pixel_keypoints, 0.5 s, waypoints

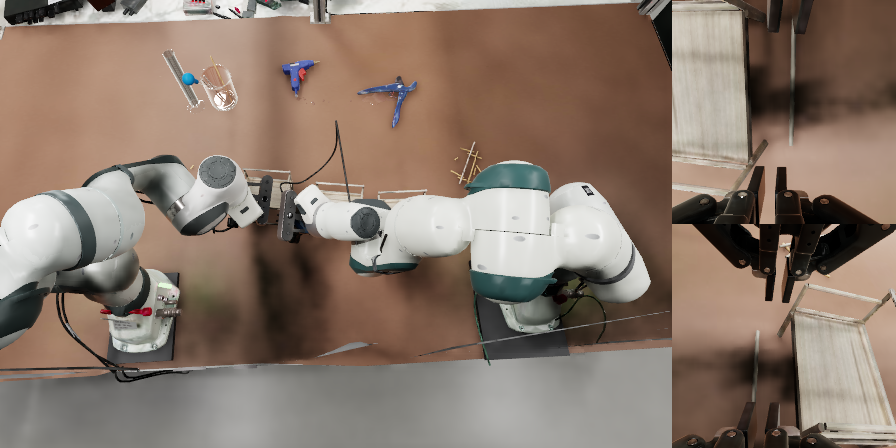R -151 -16 1143, -62 -4 79, 12 -99 4, 11. L -266 -42 1132, -11 17 98, -10 98 -19, 11. Camera 1145, 0 -34 -94

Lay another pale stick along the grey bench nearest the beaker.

R465466452441481457444459461 L366406485379448478383437481
